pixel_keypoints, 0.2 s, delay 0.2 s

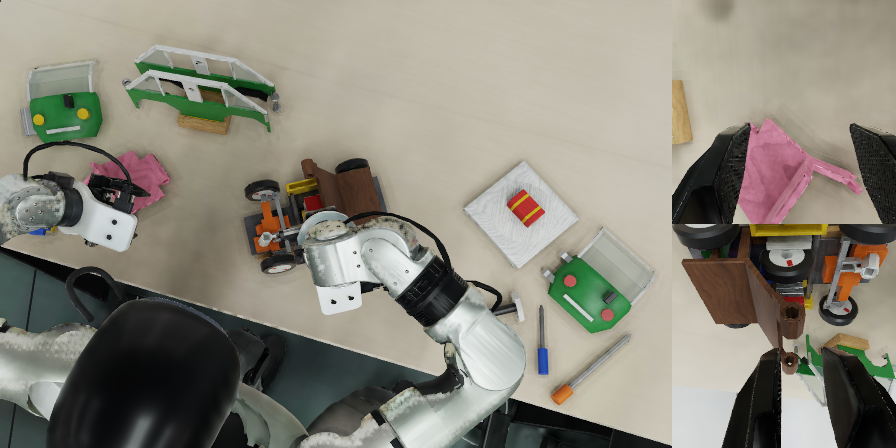R -18 -3 811, -11 -19 98, -97 22 -6, 23. L -274 -11 901, 52 7 85, -35 93 13, 56. Camera 928, 0 -30 -95

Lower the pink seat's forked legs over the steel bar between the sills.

R495528500500491500471501500 L220457482267500500297429497
